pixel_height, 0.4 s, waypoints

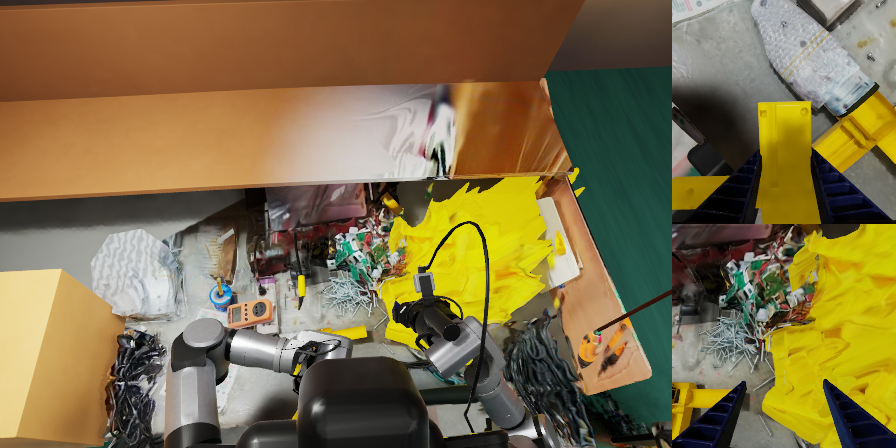R 193 1056 370, -18 74 65, 98 8 18, 74. L -72 1159 212, -28 95 16, 55 3 84, 45. Camera 1241, 0 87 49, 100 0 0

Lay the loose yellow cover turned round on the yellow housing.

R411301185500500500499 L314364082498414501486
